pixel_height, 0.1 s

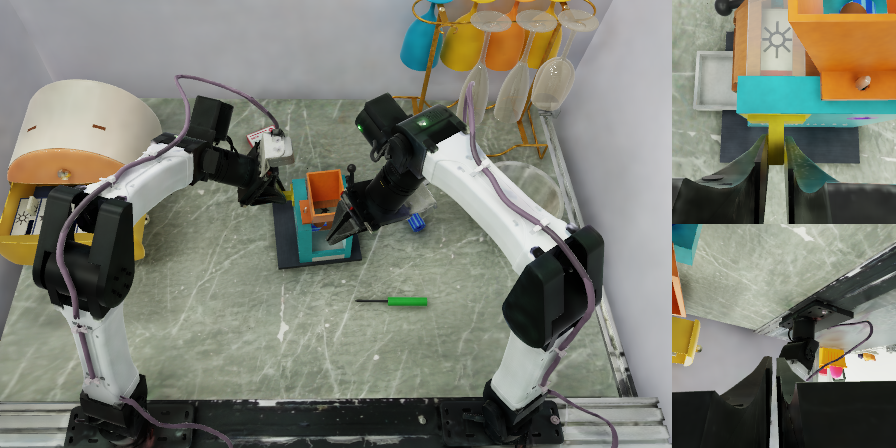R 26 736 424, -40 91 -11, 49 12 -86, 1. L -74 837 571, 84 54 12, 14 0 -99, 10. Camera 960, 3 85 52, 100 -3 0

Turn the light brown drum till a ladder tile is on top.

R375222201513514480499 L285193125502502498490
